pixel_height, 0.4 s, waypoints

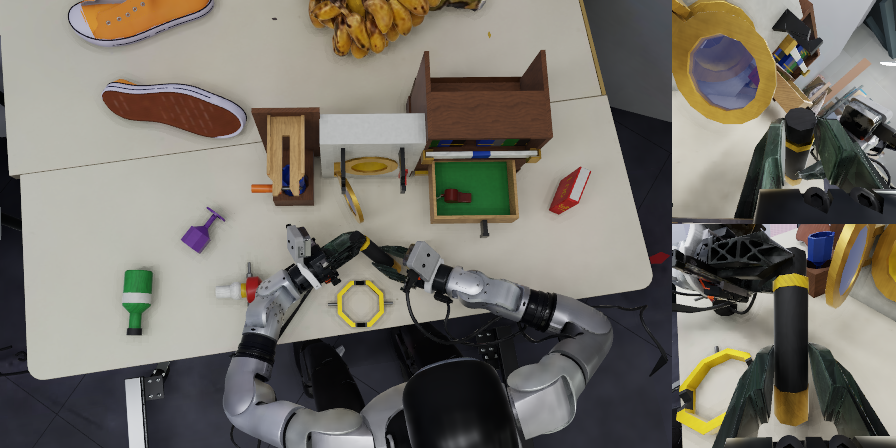R 83 1047 148, -87 34 36, 42 13 90, 28. L 38 1005 175, 82 -9 56, 35 -70 -62, 24. Camera 1106, 0 98 20, 100 0 0

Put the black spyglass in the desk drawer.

R381258059500499501482 L361241098499502500517
